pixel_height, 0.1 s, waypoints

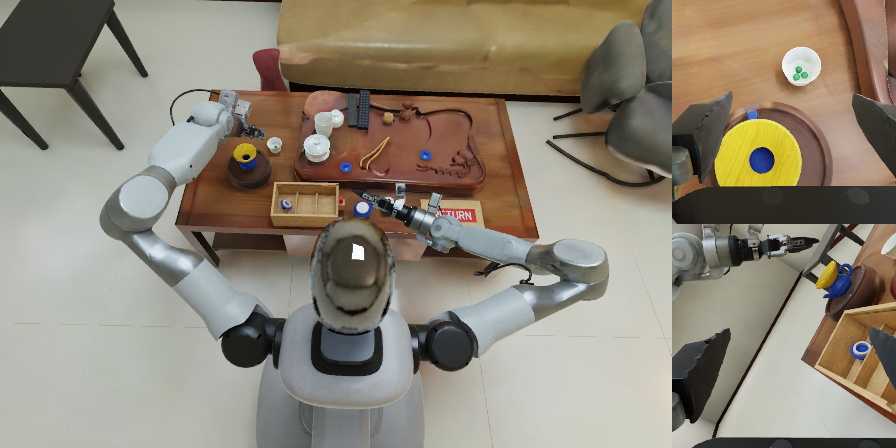R 68 967 622, -89 -4 44, 20 86 47, 85. L -277 976 866, 14 81 57, 96 4 -29, 76. Camera 1176, 1 88 47, 100 -1 0

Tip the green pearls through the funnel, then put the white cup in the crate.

R356192210500500499501 L267134166502466500500
